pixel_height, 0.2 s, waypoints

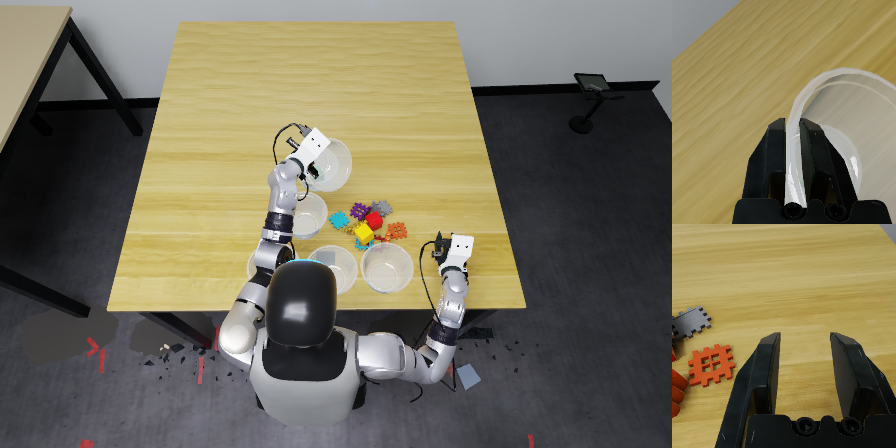R 304 896 436, 10 27 96, 99 1 -10, 30. L -36 766 632, 41 34 85, 73 44 -53, 9. Camera 1028, 1 89 46, 100 -1 0

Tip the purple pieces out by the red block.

R446235132500500500501 L287146262484474484495
